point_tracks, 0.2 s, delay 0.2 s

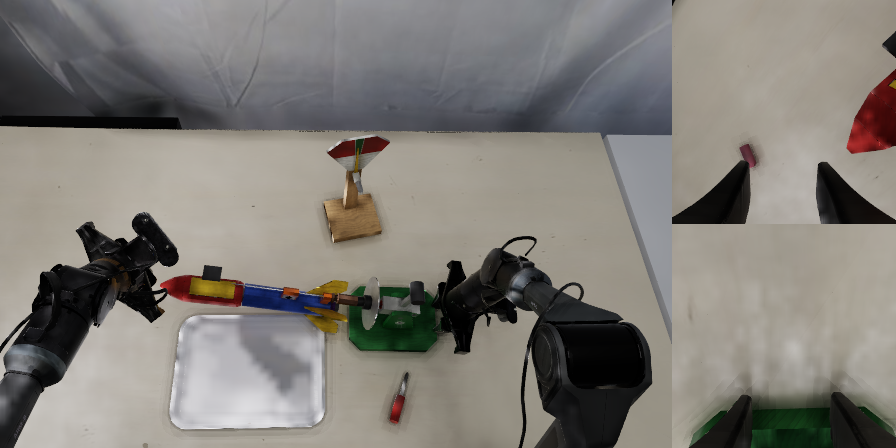R 193 173 953, -28 45 85, -3 88 -48, 40. L -307 62 795, -9 -8 99, 59 80 12, 33. Camera 926, 4 -48 -88
0: (473.4, 295.6, 0.852)
1: (439.5, 302.1, 0.967)
2: (441.5, 333.2, 0.939)
10: (110.0, 278.0, 0.676)
11: (147.4, 277.4, 0.798)
12: (125.7, 250.3, 0.792)

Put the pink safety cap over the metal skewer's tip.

0: (473.4, 295.6, 0.852)
1: (439.4, 302.0, 0.968)
2: (441.6, 333.3, 0.939)
10: (83.6, 267.2, 0.718)
11: (130.7, 267.3, 0.839)
12: (106.2, 246.6, 0.837)
